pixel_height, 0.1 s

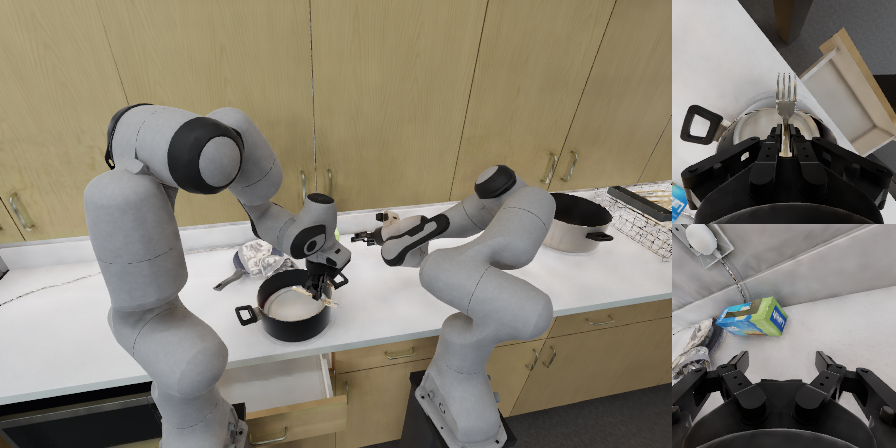R 101 813 1157, -64 58 51, 77 49 41, 85. L -56 730 770, -6 100 3, -51 -1 -86, 9. Camera 889, 0 53 85, 100 0 0

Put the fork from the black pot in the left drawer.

R361242075500500500501 L323300166500495498491
